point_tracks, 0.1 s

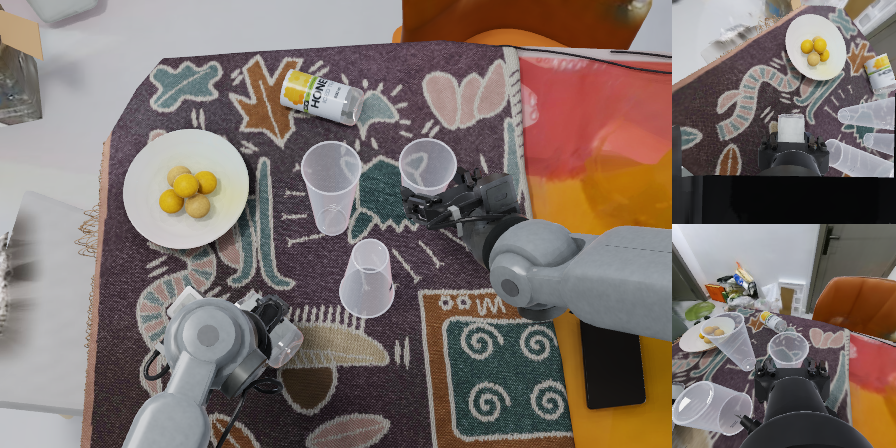R 126 -62 1173, -32 -35 88, 91 -39 17, 70. L -101 146 1153, 8 6 99, 63 -77 0, 61. Camera 1143, 0 -40 -91
0: (463.5, 208.0, 1.067)
1: (396.7, 192.2, 1.166)
2: (453.3, 168.2, 1.181)
10: (247.9, 335.3, 1.034)
11: (282.1, 306.7, 1.153)
12: (245.3, 351.6, 1.153)

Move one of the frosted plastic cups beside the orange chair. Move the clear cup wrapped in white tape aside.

0: (464.6, 204.7, 1.060)
1: (398.3, 188.7, 1.158)
2: (453.3, 165.4, 1.174)
10: (246.7, 334.5, 1.026)
11: (281.3, 306.4, 1.145)
12: (244.5, 350.7, 1.145)
